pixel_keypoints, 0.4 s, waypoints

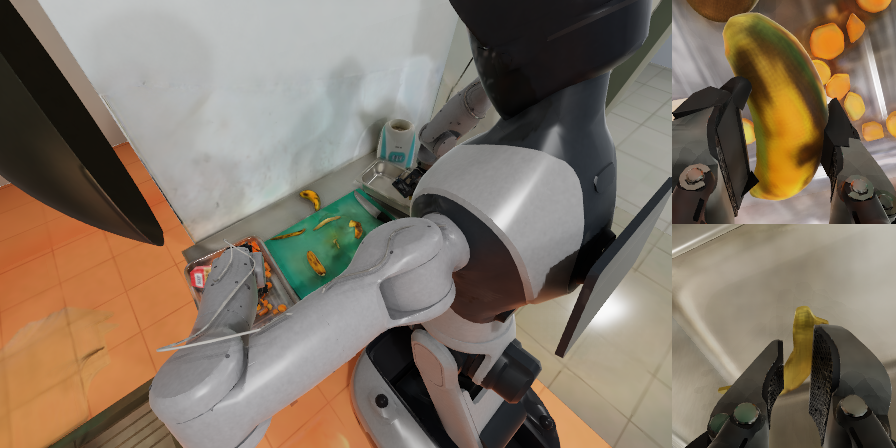R 294 -104 1115, -7 66 75, -50 -68 54, 13. L -240 203 852, -16 41 90, 97 -11 23, 32. Camera 859, 0 -62 -78

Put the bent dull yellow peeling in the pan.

R587426516580465517576460512 L413604511424615509410620510
